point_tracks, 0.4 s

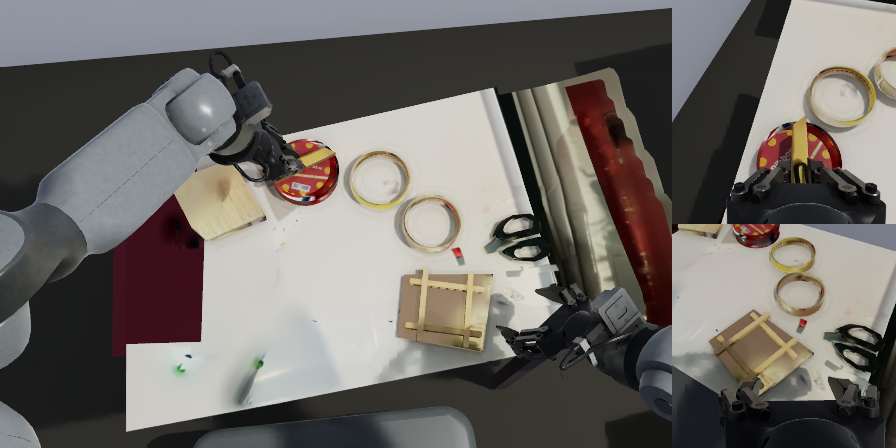R 256 121 1065, -36 -9 93, 75 -63 22, 79. L -57 -95 1174, 42 11 90, 46 83 -31, 19. Camera 1124, 0 -35 -94
0: (575.6, 329.6, 0.953)
1: (494.9, 333.8, 1.054)
2: (544.1, 287.7, 1.076)
10: (259.4, 147.0, 1.066)
11: (304.9, 172.8, 1.168)
12: (293.5, 152.3, 1.180)

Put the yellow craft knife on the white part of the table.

0: (573.3, 329.6, 0.958)
1: (512.2, 316.4, 1.067)
2: (523.7, 305.7, 1.072)
10: (265.0, 168.8, 1.059)
11: (308.4, 195.3, 1.160)
12: (305.2, 183.6, 1.167)
